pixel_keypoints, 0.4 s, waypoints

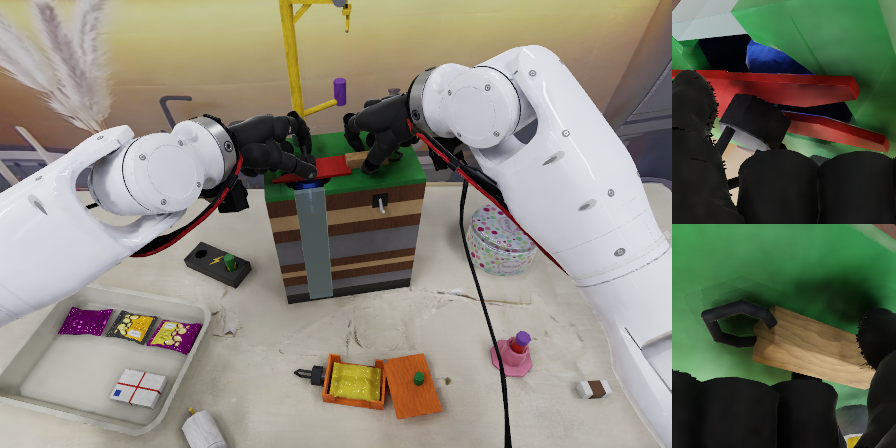R 43 -100 624, -39 68 62, 16 71 -68, 31, tips -34 -123 207, -20 -155 205, -30 -119 117, -5 -123 123, 0 -119 94. L -46 -91 612, 83 29 49, -16 -71 69, 37, tips -11 116 221, -3 157 210, -11 112 130, -3 124 111, 16 121 105. Camera 673, -4 -69 -72

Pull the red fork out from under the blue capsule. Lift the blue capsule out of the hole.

R566299500527397484529408518t508493497i505510494m500500500l500500500 L394364503469405482471417523t507506498i503493497
